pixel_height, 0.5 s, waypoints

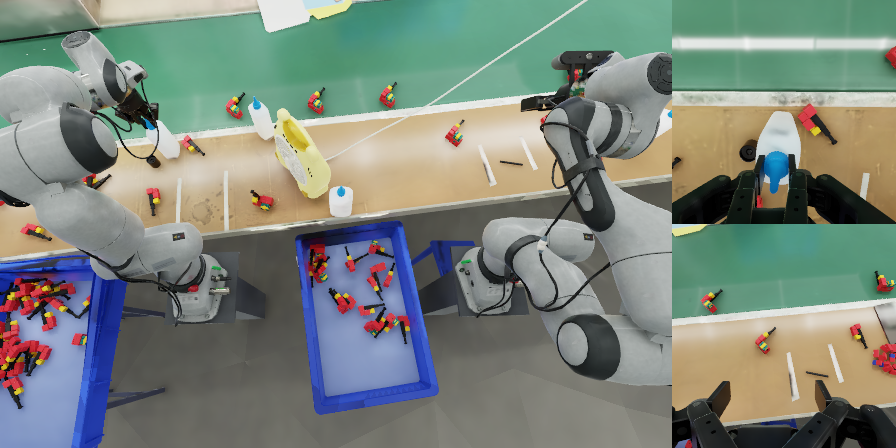R 538 769 583, -2 88 48, 100 1 3, 89. L -629 1001 691, 0 100 0, 99 -1 14, 27. Camera 1179, 0 95 32, 100 0 0

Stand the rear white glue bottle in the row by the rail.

L142127212500500500562
